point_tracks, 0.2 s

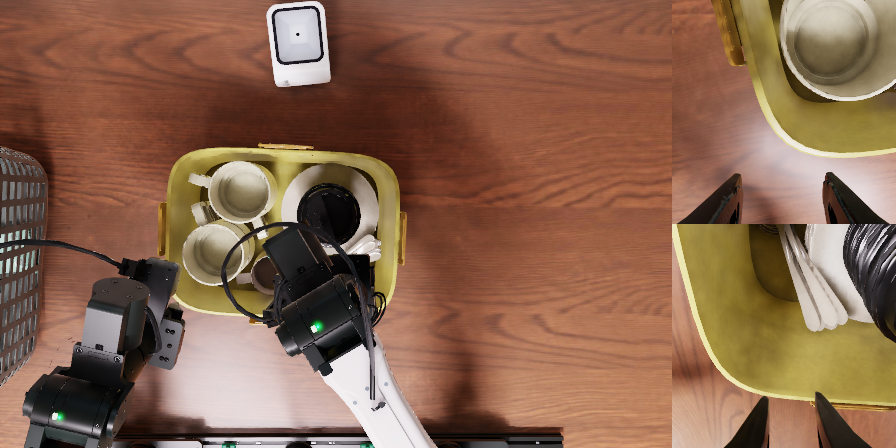R 28 85 829, 19 -4 98, -5 -100 -3, 21. L -237 114 821, 5 -26 96, 96 27 3, 37. Camera 1018, 1 7 -100
0: (340.0, 301.4, 0.712)
1: (357.4, 301.5, 0.830)
2: (355.7, 271.5, 0.829)
10: (126.9, 349.2, 0.705)
11: (181.1, 314.0, 0.821)
12: (139.7, 302.5, 0.820)

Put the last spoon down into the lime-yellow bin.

0: (370.5, 327.8, 0.671)
1: (370.6, 318.5, 0.793)
2: (382.7, 281.9, 0.785)
10: (127.0, 349.1, 0.705)
11: (181.5, 314.0, 0.822)
12: (139.4, 302.4, 0.820)
